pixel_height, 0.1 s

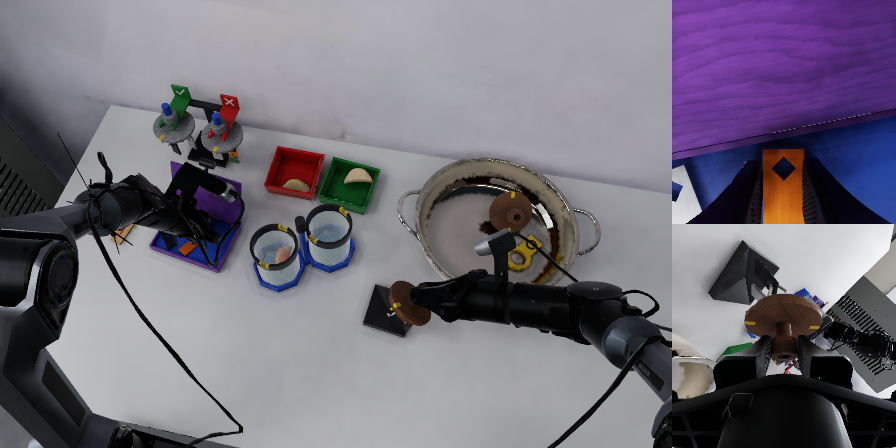R 130 683 256, -80 52 31, -60 -63 -50, 26. L -244 779 422, 19 93 33, 86 0 -51, 17. Camera 796, 0 88 48, 100 0 0

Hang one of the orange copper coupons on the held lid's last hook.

R424292113500500500474 L201224020500500500494
